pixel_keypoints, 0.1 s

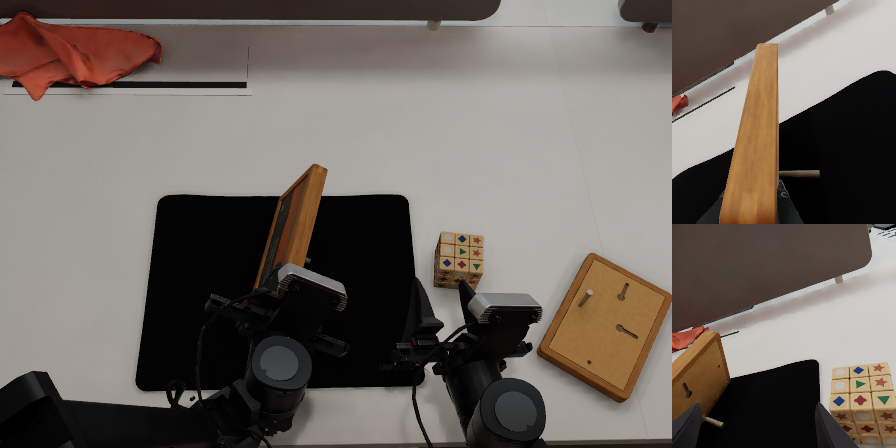R 121 77 792, -22 -81 55, 90 6 44, 61. L -60 63 841, 7 -73 68, 87 37 31, 21. Camera 857, 3 -50 -87

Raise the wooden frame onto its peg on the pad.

R639746500573599499636601501 L439703501462581496447571505
